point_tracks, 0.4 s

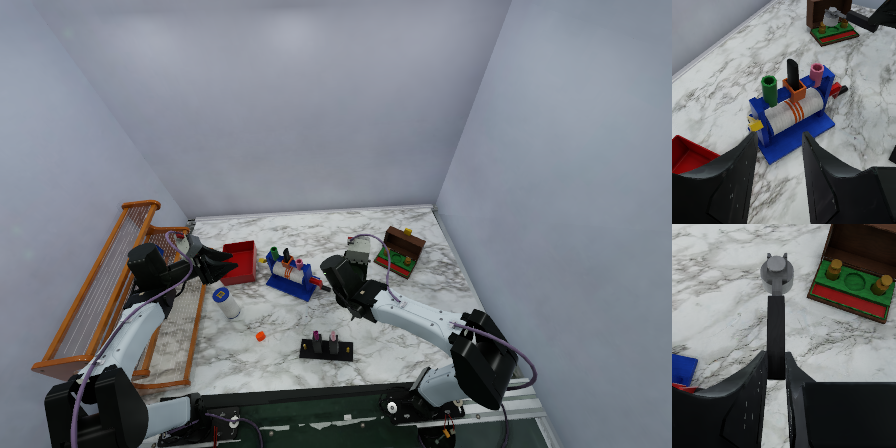R 64 134 830, 20 -41 89, 98 12 -17, 15. L -302 103 768, 82 -38 44, 57 60 -56, 35. Camera 879, -2 -68 -74
0: (350.6, 291.6, 0.724)
1: (351.0, 266.2, 0.833)
2: (362.1, 267.9, 0.827)
10: (186.8, 279.1, 0.715)
11: (234.5, 266.3, 0.752)
12: (227.8, 253.5, 0.783)

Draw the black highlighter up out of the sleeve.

0: (368.1, 290.9, 0.747)
1: (367.5, 265.8, 0.854)
2: (373.8, 266.7, 0.851)
10: (186.8, 279.0, 0.715)
11: (234.5, 266.3, 0.752)
12: (227.7, 253.3, 0.783)
